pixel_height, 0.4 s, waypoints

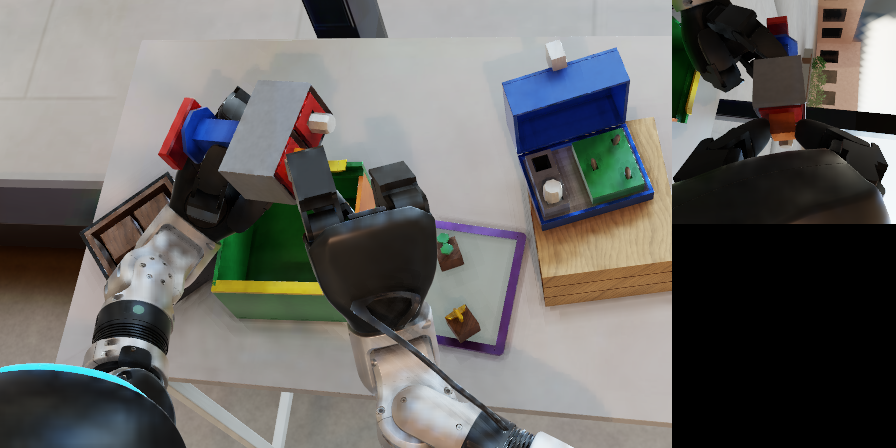R -161 614 338, -49 21 85, -12 -98 18, 20, tips -20 74 128, -20 99 122, -51 43 53. L -236 636 389, 37 -92 -12, 34 1 94, 19, tips 19 69 125, 15 90 124, 47 33 51. Camera 854, -20 88 42, 97 23 0

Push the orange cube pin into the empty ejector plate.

R313174242501498500519t500496501i499502501 L227138218500500500481t500500500i500500500
